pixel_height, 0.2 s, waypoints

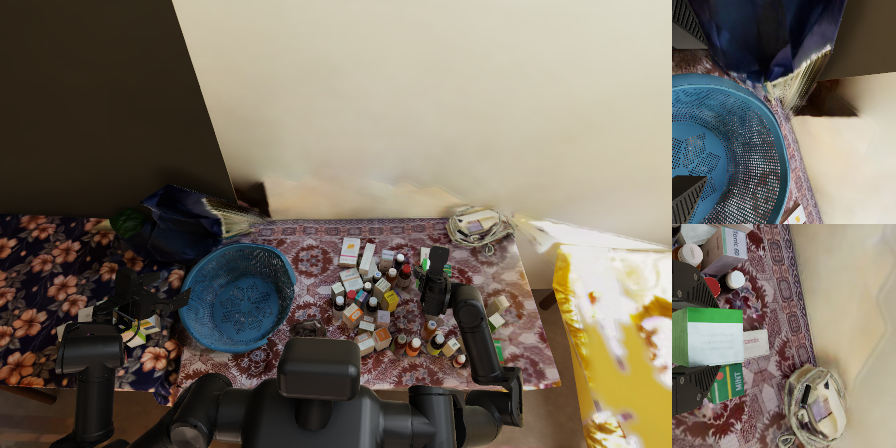R 312 1128 592, 15 72 67, 98 0 -22, 47. L -459 1057 517, 35 59 73, 90 1 -44, 108. Camera 1305, 1 82 57, 100 -1 0

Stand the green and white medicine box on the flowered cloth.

R429265214501500500454
